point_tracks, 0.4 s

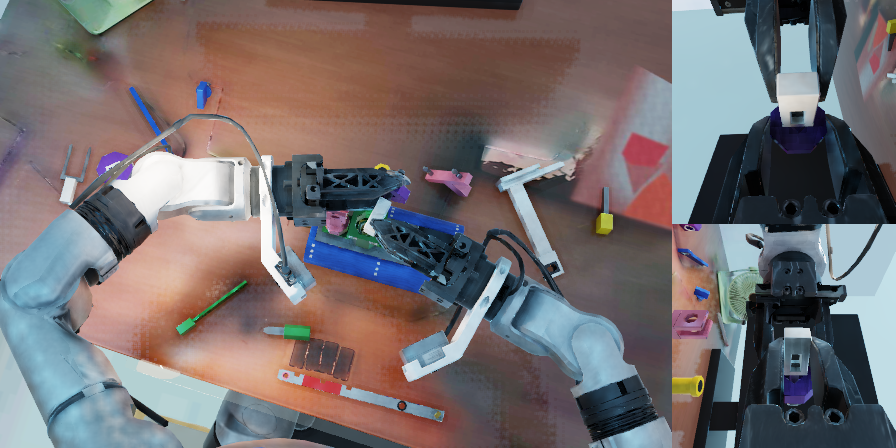R 43 5 787, -86 -50 10, 1 -22 -98, 16. L 50 -33 797, 100 -2 1, -1 22 98, 34. Camera 961, 0 -23 -97
0: (493.5, 293.9, 0.775)
1: (380.1, 233.4, 0.805)
2: (382.5, 225.1, 0.770)
10: (262.8, 191.9, 0.795)
11: (387.0, 196.2, 0.823)
12: (390.8, 181.4, 0.770)

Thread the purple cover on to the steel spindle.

0: (493.5, 293.9, 0.775)
1: (380.6, 231.6, 0.797)
2: (381.9, 227.1, 0.778)
10: (260.6, 198.3, 0.795)
11: (385.9, 198.8, 0.807)
12: (387.3, 193.4, 0.787)
